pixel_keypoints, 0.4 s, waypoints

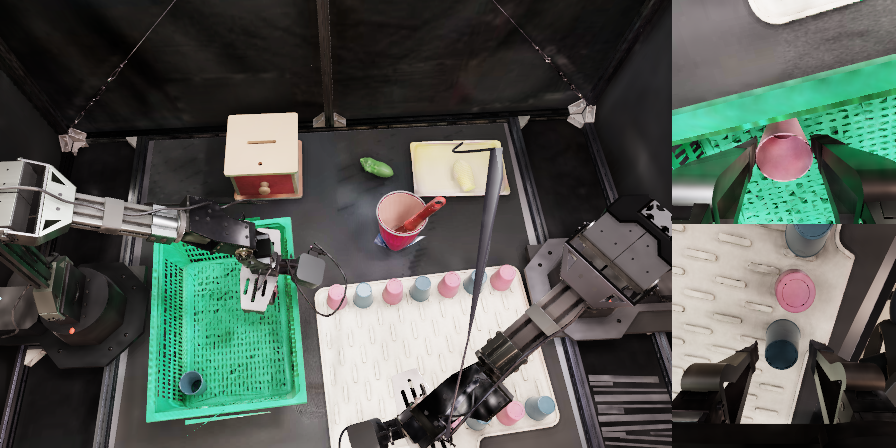R 142 333 851, 7 41 91, 31 86 -41, 45. L -130 120 971, 2 44 90, -13 89 -43, 39. Camera 968, -2 -44 -90

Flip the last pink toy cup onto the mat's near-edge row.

R613718455578722453591790436 L404542439425596448431559442
